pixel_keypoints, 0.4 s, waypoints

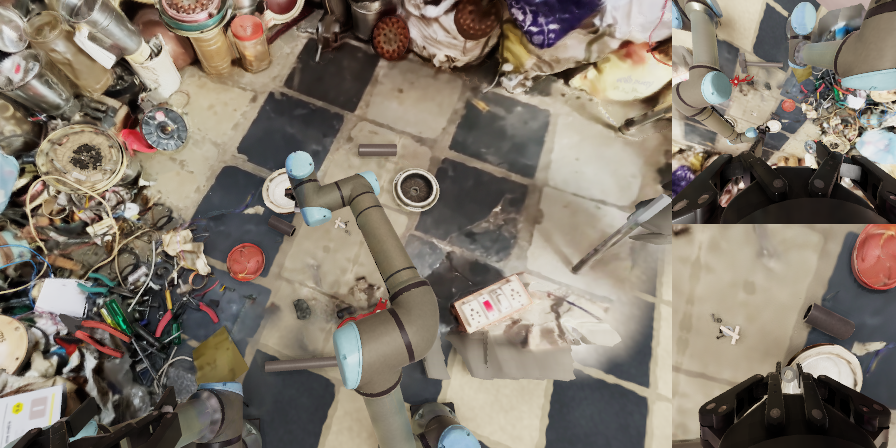R -107 -82 1147, -4 24 97, -100 -7 -3, 25. L -240 208 381, -6 -18 98, -99 9 -4, 87. Camera 1151, 0 -31 -95

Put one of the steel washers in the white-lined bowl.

R447439513454455513445454512
